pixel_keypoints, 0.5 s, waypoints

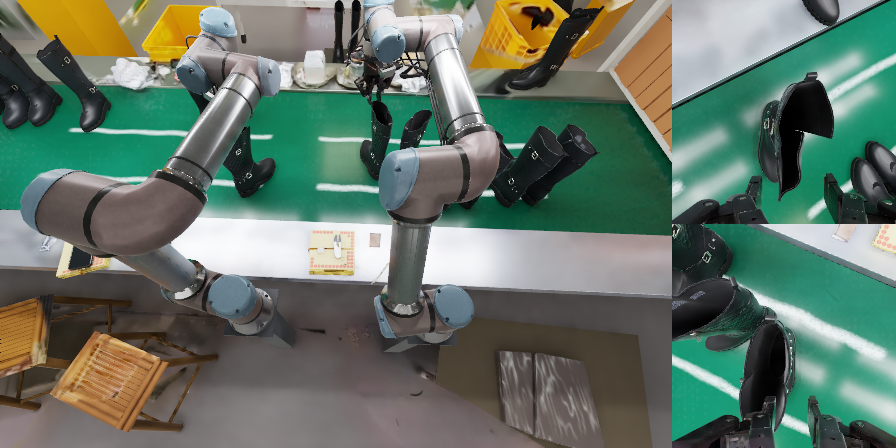R 131 -437 974, 8 42 90, -93 36 -9, 30. L -328 -352 923, -18 36 92, -83 -56 6, 55. Camera 1007, 1 -48 -88

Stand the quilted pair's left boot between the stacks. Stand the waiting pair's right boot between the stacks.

R541262500545309499535313500 L395297500391331500411351499
